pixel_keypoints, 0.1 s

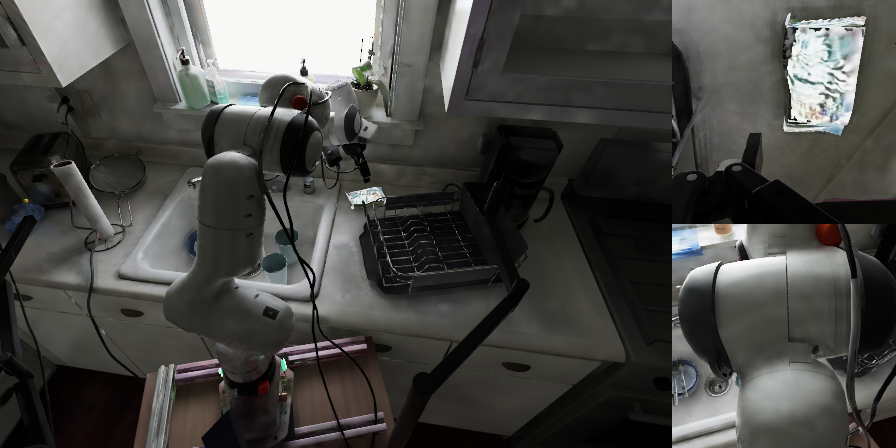R 93 -171 1239, 27 62 74, -26 -69 67, 88. Camera 1094, 0 -70 -72

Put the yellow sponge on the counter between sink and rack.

R519385499531441498521413499
